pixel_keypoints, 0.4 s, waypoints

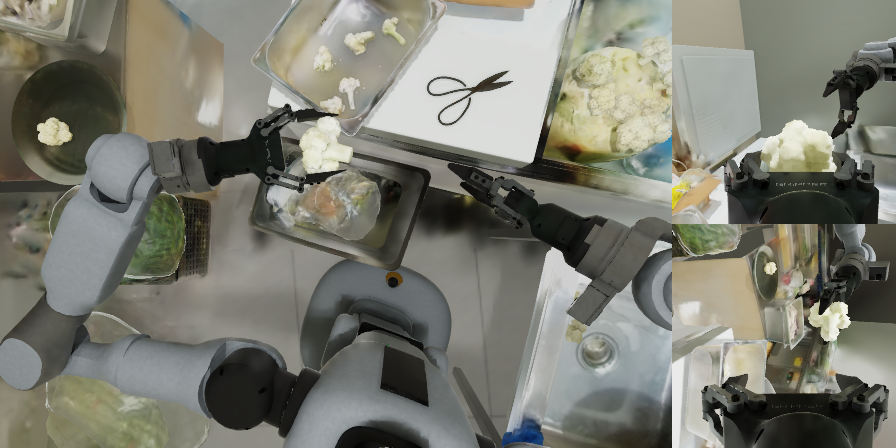R 167 -68 609, -76 -49 44, -42 -15 -90, 101. L 3 -116 616, 99 -15 5, 15 99 3, 78. Camera 1019, -11 -2 -99

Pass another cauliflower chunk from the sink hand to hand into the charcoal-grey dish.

R746556596687510607664476651 L360426630438404643410337651
